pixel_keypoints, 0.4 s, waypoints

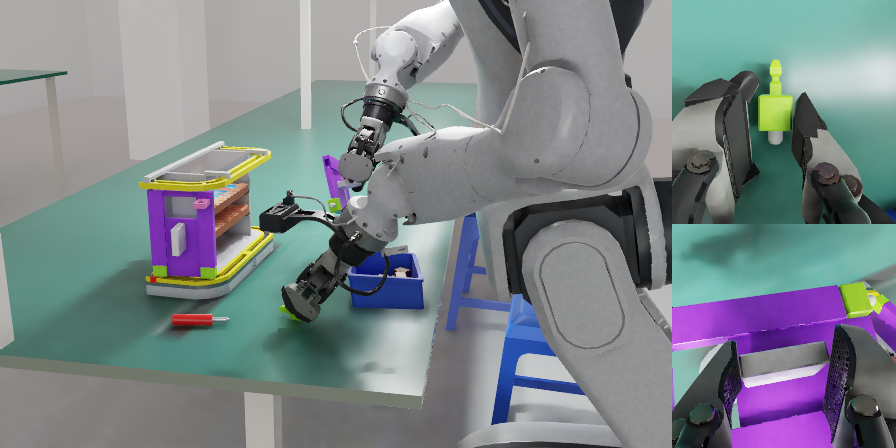R 33 -73 1332, -32 92 -21, -16 -27 -95, 45. L -52 117 1102, -58 69 42, 33 -27 90, 17. Camera 452, 0 -96 -29

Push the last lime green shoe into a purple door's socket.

R540349498522445487521441519 L510494494469578491462585505
